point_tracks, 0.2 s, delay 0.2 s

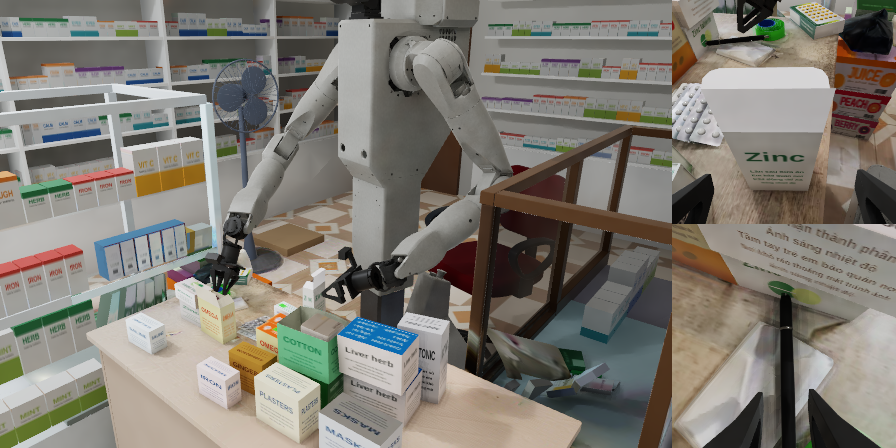R -366 214 1640, -20 95 -24, -94 -12 33, 28. L -11 188 1535, -80 25 55, 48 -29 83, 85. Base. Head 0 66. Camera 813, 0 -94 -34
0: (229.9, 255.0, 1.669)
1: (226.8, 292.8, 1.632)
2: (213.8, 290.3, 1.648)
10: (365.9, 279.6, 1.469)
11: (340.7, 280.8, 1.578)
12: (323.6, 294.7, 1.492)
base: (0.000, 0.000, 0.000)
head: (0.001, 1.155)

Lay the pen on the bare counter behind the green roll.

0: (228.9, 259.5, 1.673)
1: (225.7, 297.3, 1.635)
2: (212.6, 294.8, 1.651)
10: (372.9, 274.6, 1.472)
11: (347.3, 275.4, 1.582)
12: (330.3, 289.7, 1.494)
head: (0.000, 1.156)
